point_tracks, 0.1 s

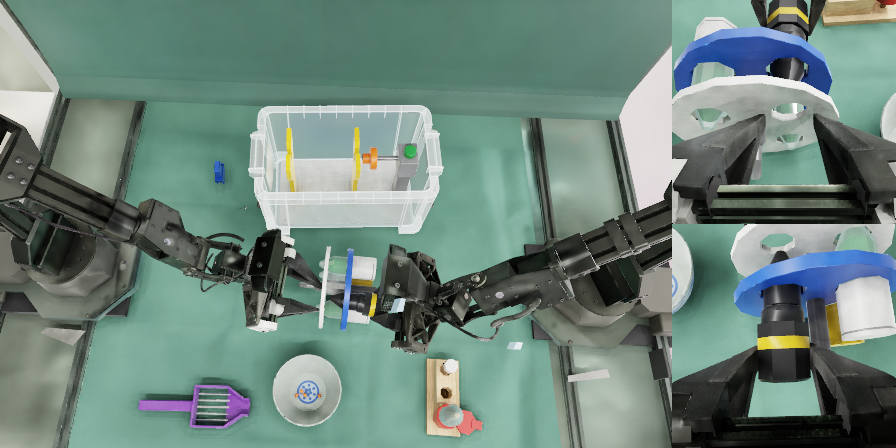R 69 137 841, -64 21 74, 16 -90 40, 36. L -37 119 838, 85 33 42, -15 90 -40, 35. Camera 924, 1 -40 -92
0: (434.7, 299.2, 0.752)
1: (375.6, 322.7, 0.830)
2: (380.0, 290.2, 0.852)
10: (246.9, 275.1, 0.787)
11: (310.8, 311.9, 0.827)
12: (316.3, 280.0, 0.849)

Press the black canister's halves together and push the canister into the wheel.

0: (430.0, 298.8, 0.753)
1: (372.9, 311.9, 0.837)
2: (374.5, 300.3, 0.845)
10: (246.9, 275.1, 0.787)
11: (310.9, 311.5, 0.827)
12: (316.2, 280.3, 0.849)
